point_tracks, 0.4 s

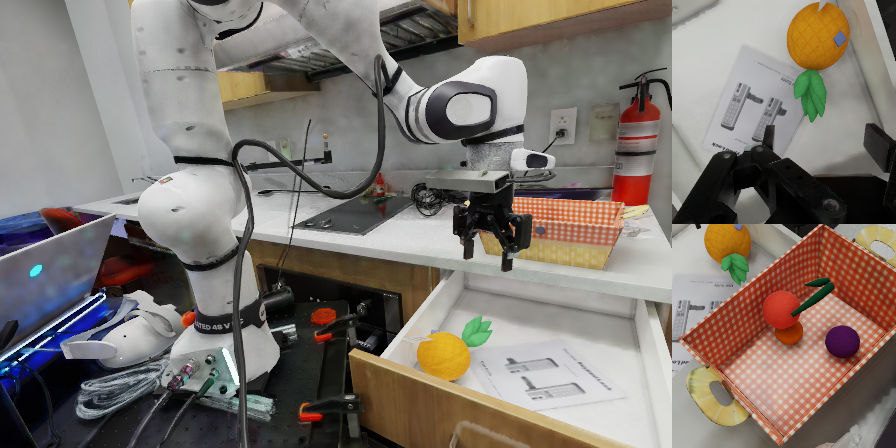R 280 72 611, 5 97 22, -49 -17 86, 76. Camera 527, -12 -95 -28
0: (490.3, 198.8, 0.584)
1: (511.1, 270.4, 0.570)
2: (465.2, 256.2, 0.652)

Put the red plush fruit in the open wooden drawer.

0: (510.7, 146.5, 0.596)
1: (534.9, 214.0, 0.592)
2: (482.8, 208.0, 0.664)
